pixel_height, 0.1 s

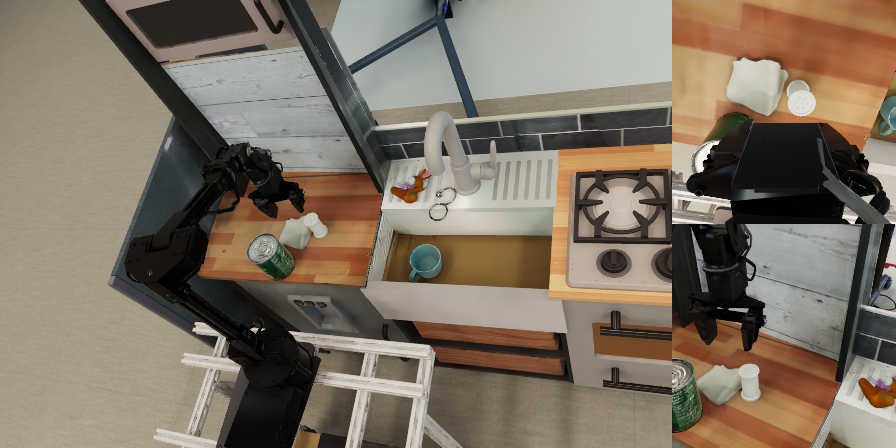R -410 745 593, 1 100 0, 100 -1 -4, 48. Camera 860, -32 77 55, 92 38 0

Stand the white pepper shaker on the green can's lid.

R293209101499502501501
